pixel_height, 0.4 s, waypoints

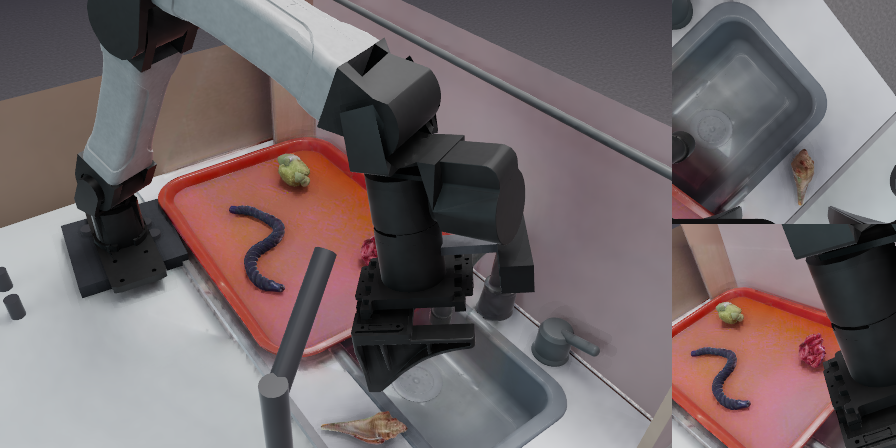R 41 470 385, 17 97 -18, -16 -16 -97, 74. Camera 557, 0 63 78, 100 0 0

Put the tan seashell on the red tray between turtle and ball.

R375372085498498502500
